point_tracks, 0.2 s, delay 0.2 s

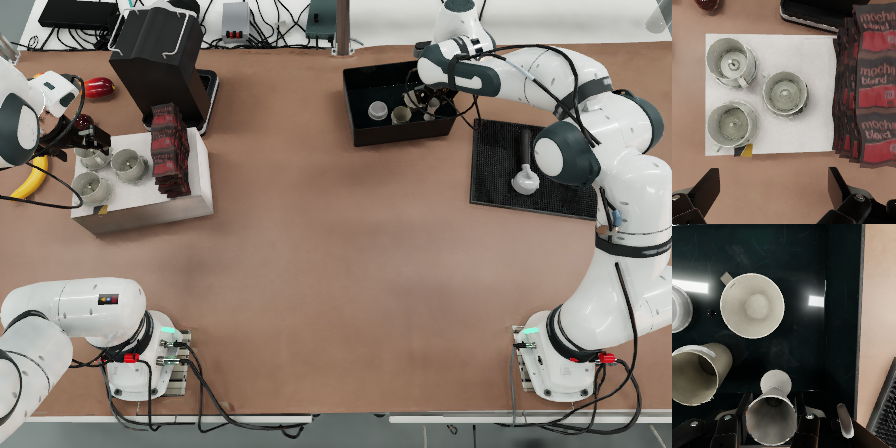R 289 -353 1324, 2 42 91, 99 -14 4, 39. L -560 -155 993, -1 24 97, 99 -15 5, 89. Camera 1187, -1 -40 -92
0: (439.9, 77.8, 1.216)
1: (422.5, 107.9, 1.323)
2: (441.8, 105.5, 1.325)
10: (55.1, 132.0, 0.876)
11: (111.9, 151.9, 0.996)
12: (62.6, 158.8, 0.990)

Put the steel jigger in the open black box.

0: (435.5, 88.2, 1.264)
1: (424.8, 115.1, 1.373)
2: (431.2, 114.3, 1.374)
10: (55.2, 132.0, 0.876)
11: (112.0, 151.9, 0.996)
12: (62.6, 158.8, 0.990)
